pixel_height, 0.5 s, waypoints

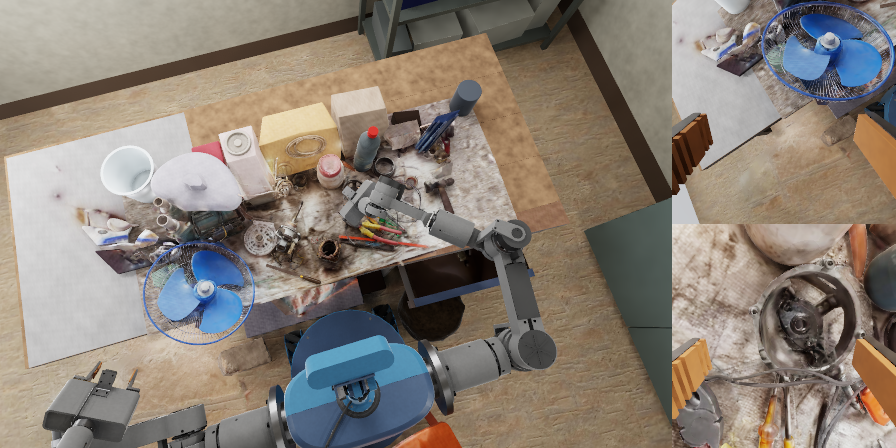R 55 1268 402, -17 89 42, 63 -23 74, 68. L -480 929 -102, -13 83 54, 92 30 -25, 68. Camera 1348, 0 97 24, 100 0 0

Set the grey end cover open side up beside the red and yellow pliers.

R352200076498500504500 L116372420
